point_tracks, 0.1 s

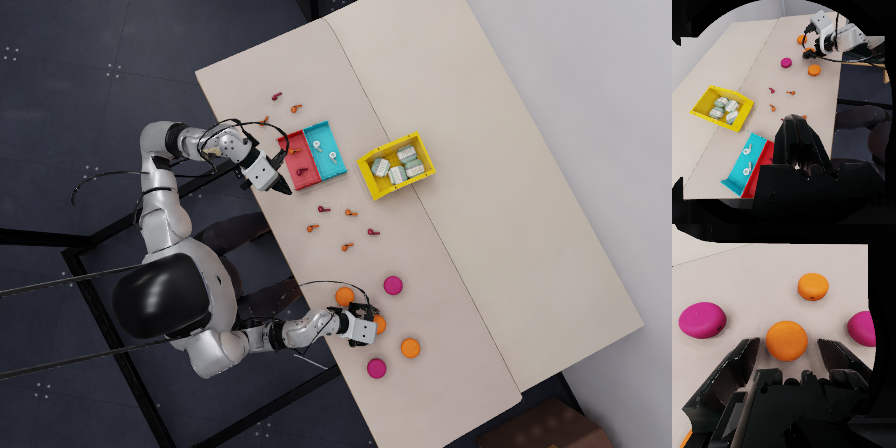R 95 259 1040, 77 19 61, -17 98 -9, 68. L -105 -72 885, 64 56 53, -70 70 11, 0. Camera 1077, 0 -8 -100
0: (337.1, 323.3, 0.967)
1: (376.0, 308.0, 1.044)
2: (370.3, 342.8, 1.036)
10: (245.6, 155.1, 0.822)
11: (284.3, 194.0, 0.886)
12: (290.7, 187.5, 0.884)

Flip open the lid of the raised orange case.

0: (338.9, 323.1, 0.971)
1: (377.9, 307.5, 1.047)
2: (372.3, 342.5, 1.039)
10: (245.6, 155.1, 0.822)
11: (284.4, 193.9, 0.887)
12: (290.7, 187.4, 0.884)
